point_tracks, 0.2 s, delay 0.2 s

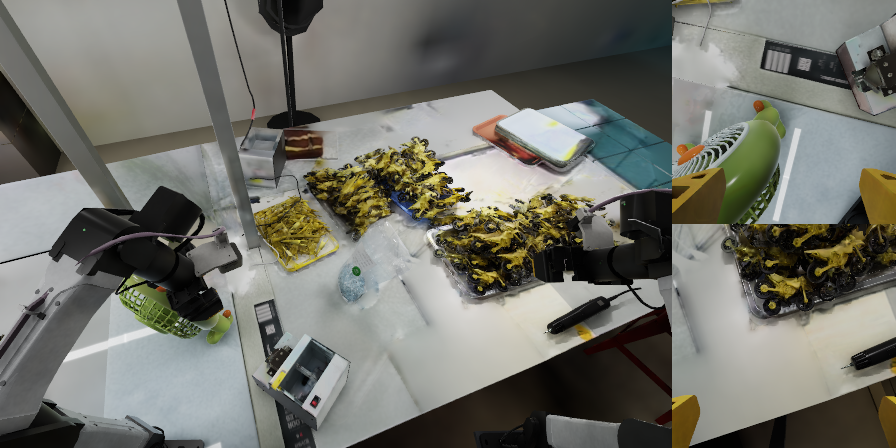R 461 90 659, -4 21 98, 100 1 4, 94. L -244 122 617, 17 44 88, 56 69 -46, 70. Camera 852, 3 -65 -76
0: (617.5, 263.1, 0.541)
1: (537.3, 268.3, 0.656)
2: (592.0, 268.6, 0.661)
10: (166.9, 267.9, 0.511)
11: (215.9, 307.9, 0.596)
12: (198.1, 270.6, 0.637)

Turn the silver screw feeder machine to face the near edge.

10: (209.7, 274.8, 0.525)
11: (240.9, 319.8, 0.604)
12: (238.7, 279.7, 0.648)
